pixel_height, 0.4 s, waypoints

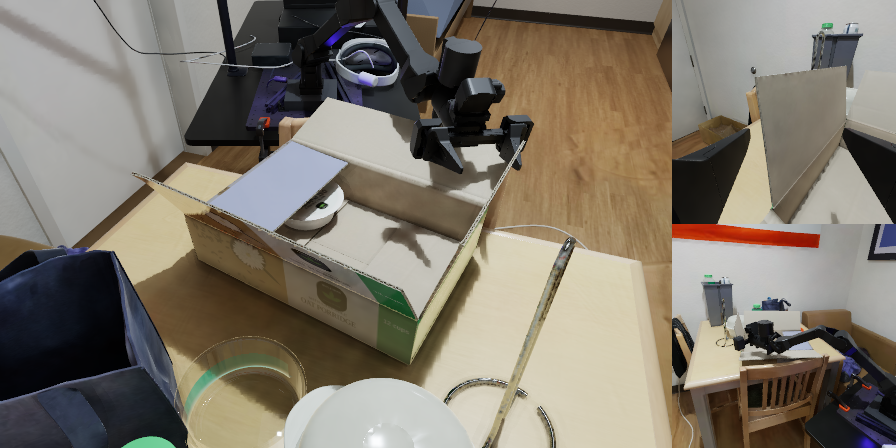R 220 383 585, 15 9 -98, -99 -4 -16, 86. Camera 562, 0 65 76, 100 1 0

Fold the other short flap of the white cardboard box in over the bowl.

R475167184506506503500
